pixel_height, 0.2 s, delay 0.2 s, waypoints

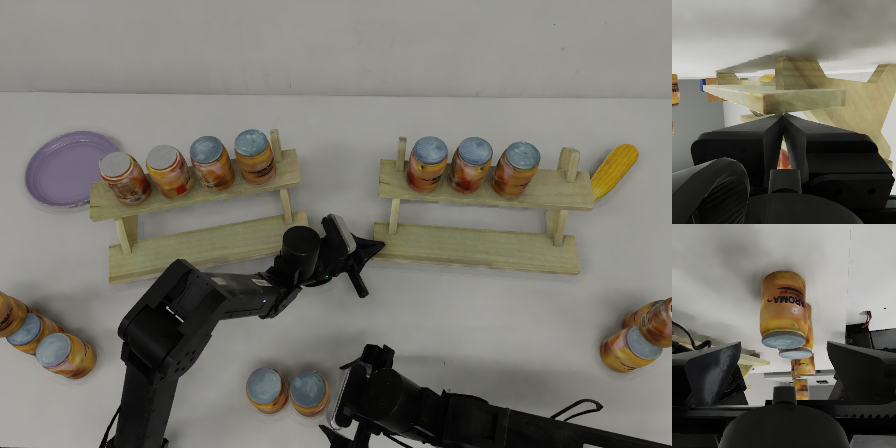R -9 781 113, -66 71 24, -35 0 -94, 85. L 72 839 397, 88 26 40, -41 -1 91, 0. Camera 892, -1 88 47, 100 1 0

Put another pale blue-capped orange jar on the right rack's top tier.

R315392071500500500501 L378249040497500503500
